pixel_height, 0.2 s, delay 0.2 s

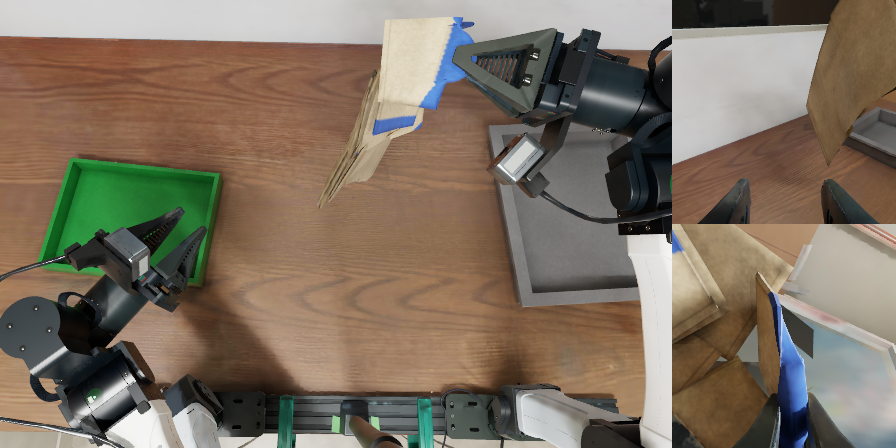R 124 355 278, -96 -2 29, -10 -91 -40, 11. L -169 551 185, 62 0 78, 78 0 -62, 35. Camera 885, 2 95 32, 100 -2 0

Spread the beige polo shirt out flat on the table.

R463063541503474498489 L187226334500500500501
